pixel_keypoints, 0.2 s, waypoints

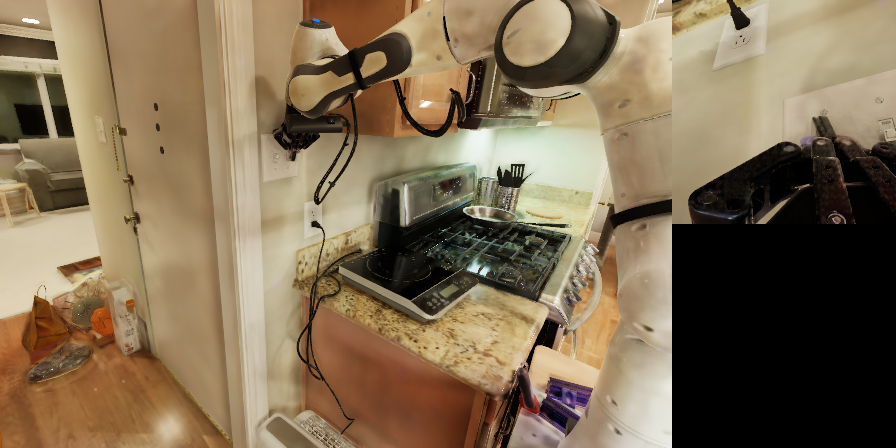R -121 -189 921, -23 63 74, -92 12 -38, 0. Camera 533, 3 -94 -33

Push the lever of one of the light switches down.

R465350506462404507453404504
